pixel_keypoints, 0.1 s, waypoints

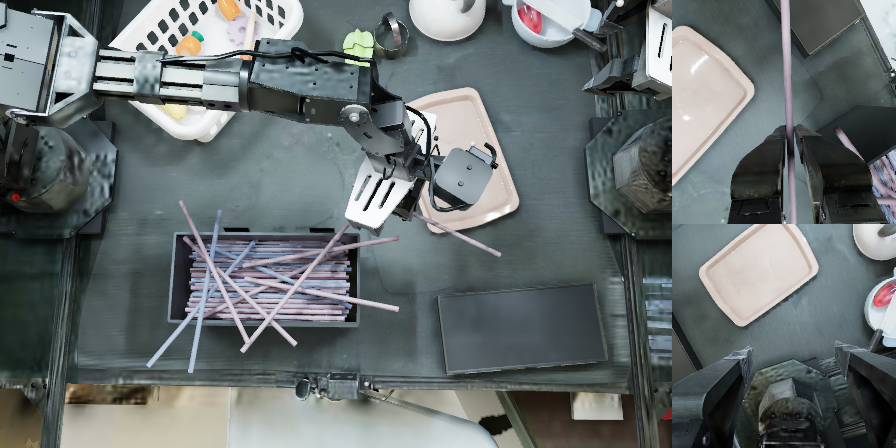R 289 -182 602, -31 10 95, 28 -94 19, 62. L 92 -18 685, 35 47 81, -47 83 -29, 4. Camera 838, -3 -21 -98

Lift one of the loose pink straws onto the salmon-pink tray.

R859180499753303499768206499 L568407546591486545595465543
